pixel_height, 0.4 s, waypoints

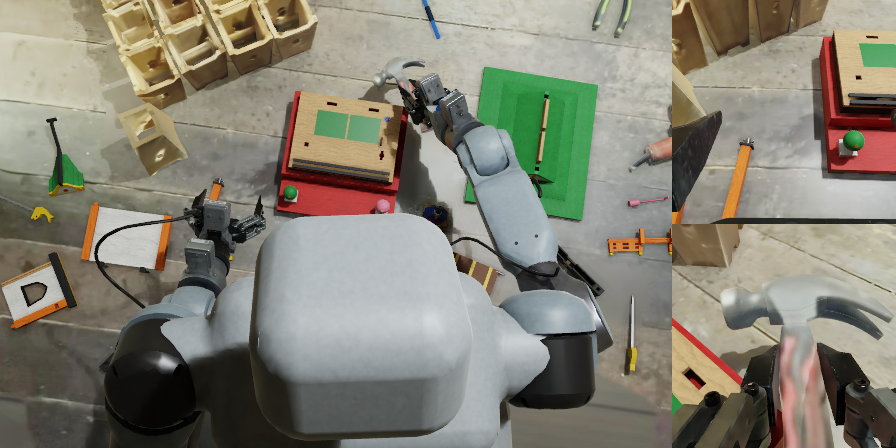R 147 1434 537, -41 63 66, 85 -1 53, 26. L -191 1308 281, 12 59 80, 99 -3 -12, 101. Camera 1544, 0 99 17, 100 0 0

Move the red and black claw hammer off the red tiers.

R424088044499523499474
